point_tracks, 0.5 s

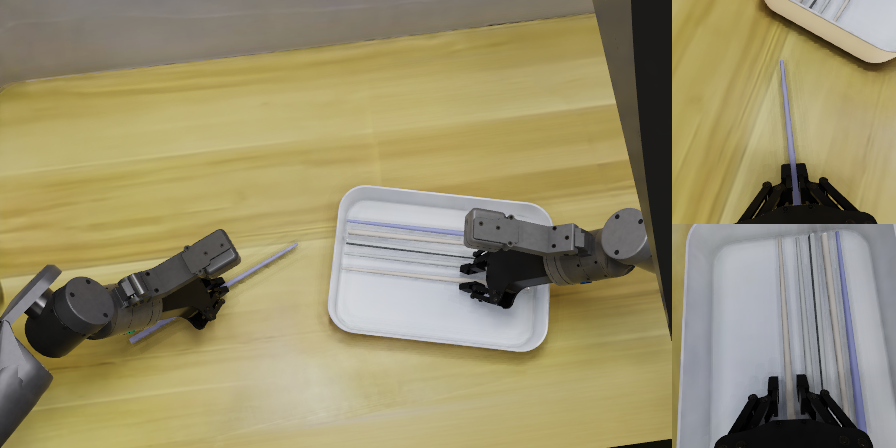R 173 71 1091, -62 19 76, 11 -94 33, 17. L -151 83 1085, 50 -6 86, 50 84 -23, 6. Camera 1100, 0 -25 -97
0: (543.2, 263.9, 1.000)
1: (467.8, 292.1, 1.084)
2: (469.5, 264.7, 1.097)
10: (156.3, 300.3, 0.981)
11: (224.2, 296.1, 1.082)
12: (215.0, 279.2, 1.088)

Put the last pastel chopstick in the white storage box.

0: (559.8, 253.9, 0.988)
1: (481.4, 293.2, 1.069)
2: (484.4, 245.1, 1.090)
10: (190.9, 286.4, 0.943)
11: (258.3, 282.2, 1.043)
12: (251.4, 268.1, 1.047)
